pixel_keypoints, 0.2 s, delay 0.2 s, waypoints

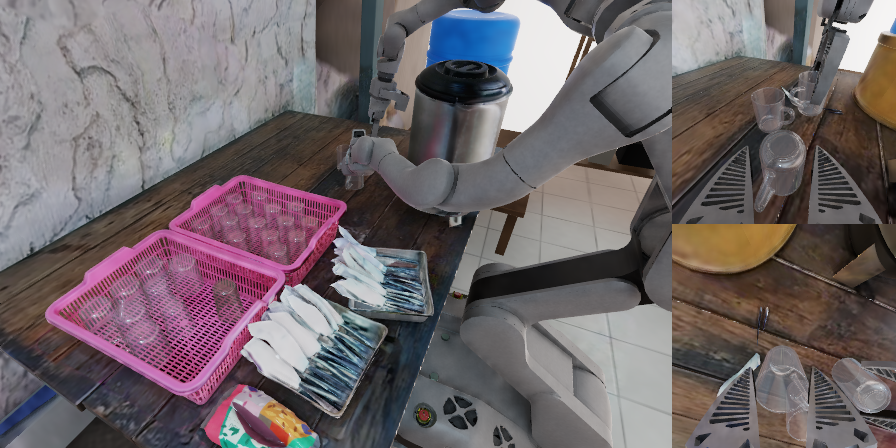R 135 -303 1375, -13 78 61, -13 60 -79, 81. L 67 -193 1275, -1 -4 100, 100 -2 1, 89. Camera 681, 0 -80 -60

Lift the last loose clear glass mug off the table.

R541345510535382506534397513 L522412504530418503508419504
